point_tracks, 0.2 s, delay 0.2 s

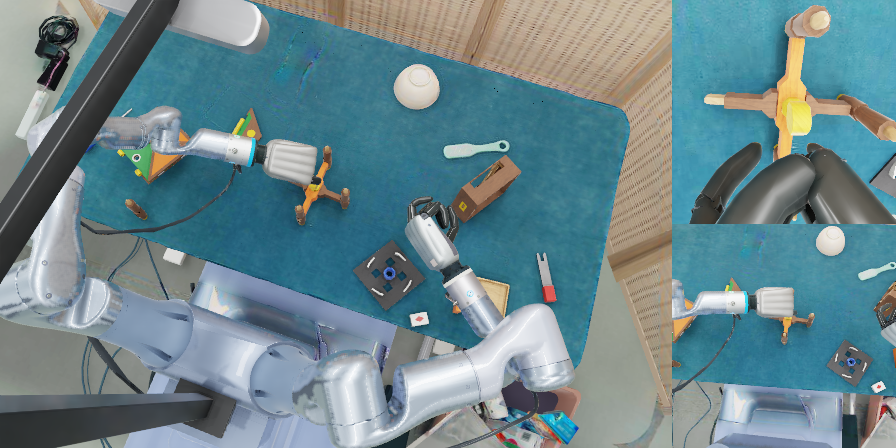R 198 -38 1026, 29 -57 77, -90 -44 1, 31, tips -22 89 119, -41 114 145, -39 76 93, -50 75 74, -64 75 60. L -70 -106 1188, 14 32 94, 95 24 -22, 32, tips 12 93 122, 34 117 149, 30 72 85, 43 79 70, 57 75 56. Camera 1224, 0 -30 -95
0: (430.0, 241.8, 0.934)
1: (451.8, 210.0, 1.026)
2: (427.7, 198.3, 1.026)
3: (-0.022, 0.089, 0.119)
4: (-0.041, 0.114, 0.145)
5: (-0.039, 0.076, 0.093)
6: (-0.050, 0.075, 0.074)
7: (-0.064, 0.075, 0.060)
10: (292.7, 151.6, 1.076)
11: (315.4, 178.5, 1.182)
12: (293.3, 173.4, 1.194)
13: (0.012, 0.093, 0.122)
14: (0.034, 0.117, 0.149)
15: (0.030, 0.072, 0.085)
16: (0.043, 0.079, 0.070)
17: (0.057, 0.075, 0.056)

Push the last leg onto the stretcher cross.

0: (409.1, 227.0, 0.949)
1: (429.5, 205.1, 1.051)
2: (403.7, 191.8, 1.051)
3: (-0.021, 0.090, 0.118)
10: (273.7, 149.4, 1.066)
11: (303.4, 176.9, 1.168)
12: (278.0, 175.4, 1.182)
